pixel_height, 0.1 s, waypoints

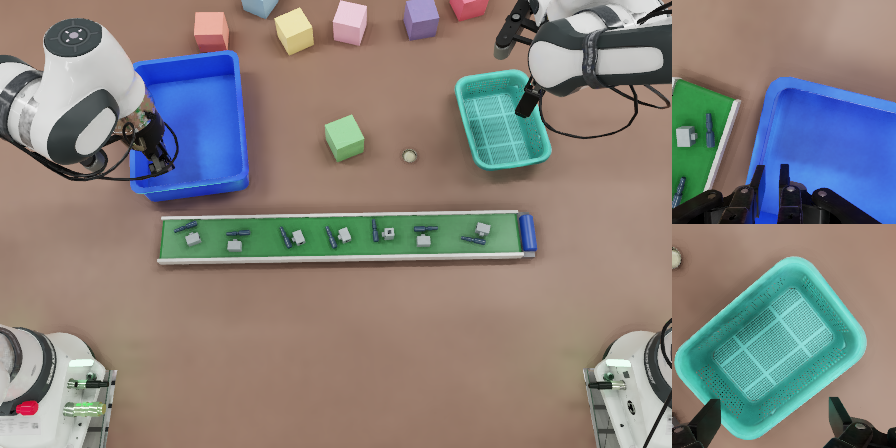R 349 899 576, 0 100 0, 49 0 87, 86. L -327 906 451, 2 100 1, -37 0 93, 13. Camera 1038, -2 94 34, 100 2 0

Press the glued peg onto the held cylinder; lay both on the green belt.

R531096139500500501499 L161131149499501503540
